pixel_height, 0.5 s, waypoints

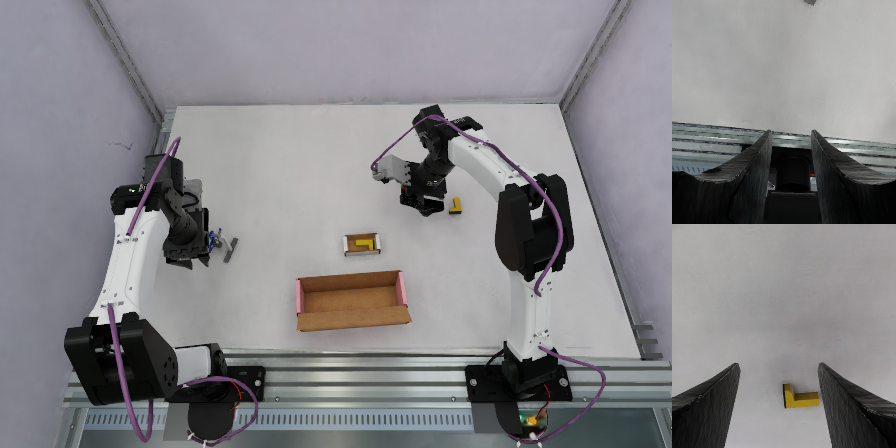R 169 880 562, -32 95 3, 2 -3 100, 59. L -310 799 382, -3 98 21, 99 1 11, 29. Camera 946, -3 87 50, 100 4 0

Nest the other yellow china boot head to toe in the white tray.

R463194059498494506501 L198260147500500500501
